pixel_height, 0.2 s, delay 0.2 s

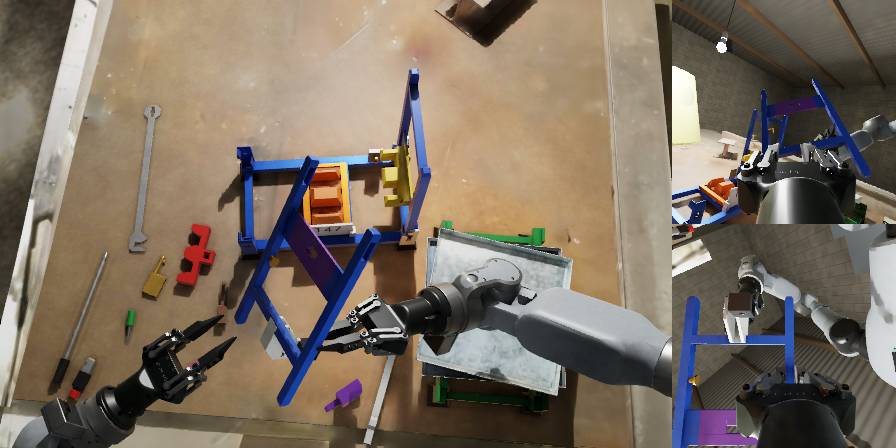R -20 837 122, -86 -40 -30, 47 -42 -78, 14. L -158 890 148, 81 -19 56, 52 -23 -82, 38. Camera 1149, 0 95 32, 100 0 0

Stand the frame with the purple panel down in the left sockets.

R321343312500500500486 L240349232498493468501
